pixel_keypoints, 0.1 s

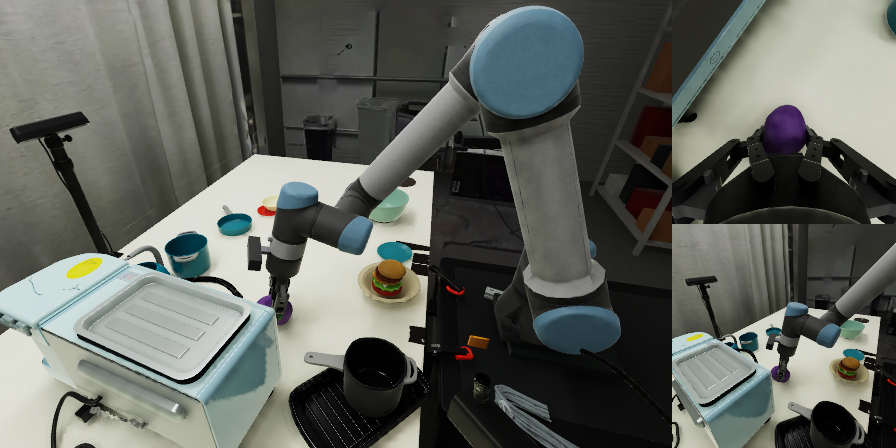R -144 190 795, -25 86 44, -23 -50 84, 56. Camera 608, 0 -86 -51

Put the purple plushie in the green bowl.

R450534485441607507440591466
